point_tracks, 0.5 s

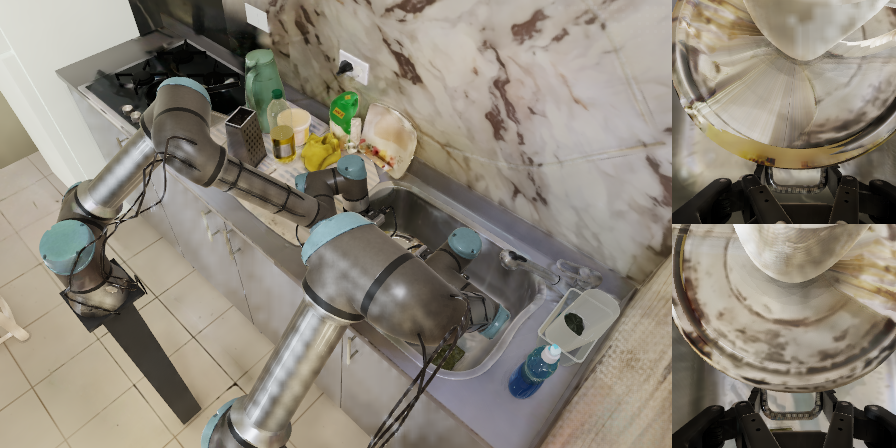R 260 208 1312, -12 54 83, 71 -54 45, 65. L 79 69 1430, 12 73 68, -71 54 -45, 65. Camera 1297, 0 -64 -77
0: (440.3, 278.6, 1.212)
1: (418.0, 306.5, 1.293)
2: (436.7, 288.3, 1.331)
10: (358.2, 217.9, 1.349)
11: (352.1, 254.2, 1.411)
12: (370.9, 238.8, 1.449)

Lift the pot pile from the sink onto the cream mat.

0: (436.8, 267.6, 1.192)
1: (418.8, 292.3, 1.281)
2: (429.0, 282.5, 1.302)
10: (353.8, 207.3, 1.329)
11: (352.4, 241.0, 1.399)
12: (362.5, 232.9, 1.420)
